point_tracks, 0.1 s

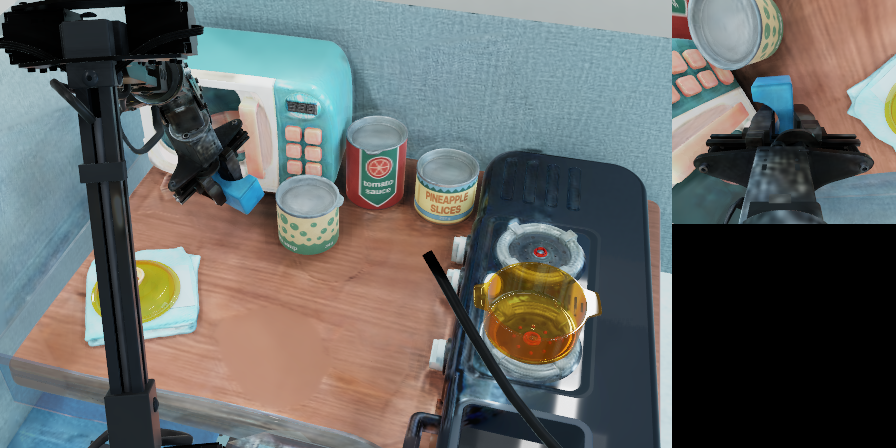R -120 -41 879, 19 54 82, -64 70 -32, 19. Camera 626, 0 -74 -68
0: (182.6, 109.9, 0.781)
1: (234.3, 172.3, 0.885)
2: (209.3, 197.4, 0.873)

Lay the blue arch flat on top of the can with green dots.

0: (189.4, 90.3, 0.768)
1: (231.2, 167.1, 0.867)
2: (217.1, 179.2, 0.860)
